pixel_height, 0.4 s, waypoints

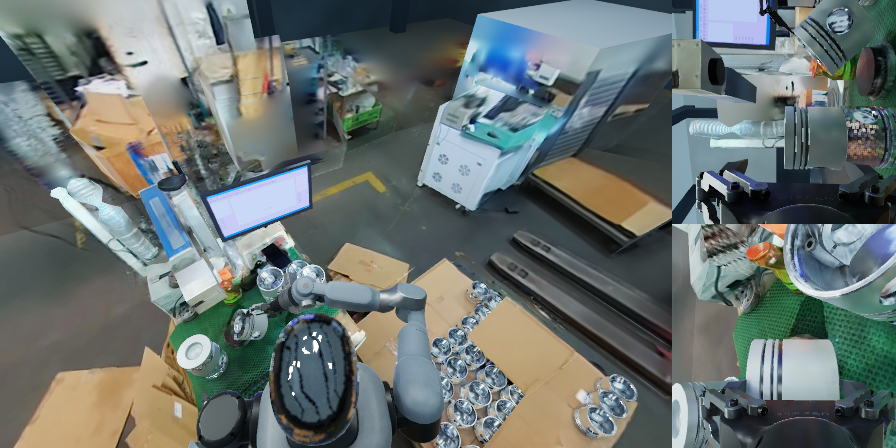R -331 1032 428, -73 68 -4, 65 72 25, 98. L -418 995 165, -56 0 83, 0 100 0, 103. Camera 1177, -1 75 66, 100 2 0

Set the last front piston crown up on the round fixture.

R245321136483509551459 L210394182500500500501
